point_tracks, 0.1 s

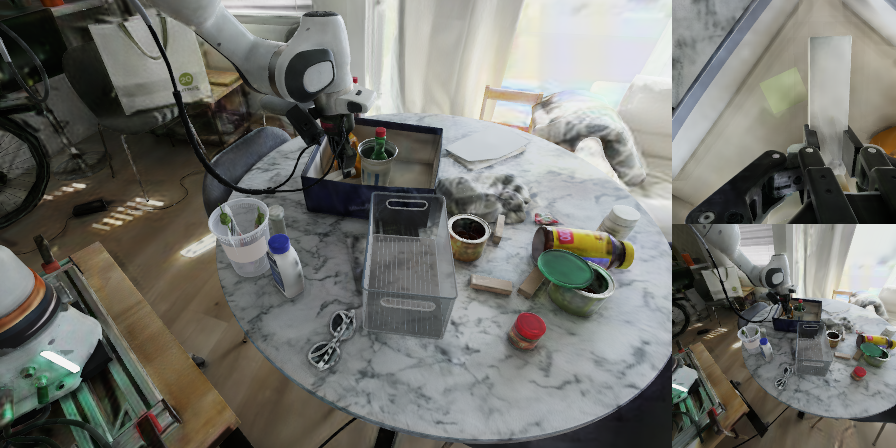R 21 -132 842, 13 72 68, -36 -60 71, 22. Camera 571, -5 -72 -69
0: (338.3, 126.9, 0.761)
1: (347.9, 175.4, 0.827)
2: (341.4, 167.0, 0.857)

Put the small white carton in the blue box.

0: (340.4, 137.7, 0.782)
1: (348.0, 181.9, 0.856)
2: (345.0, 177.9, 0.870)
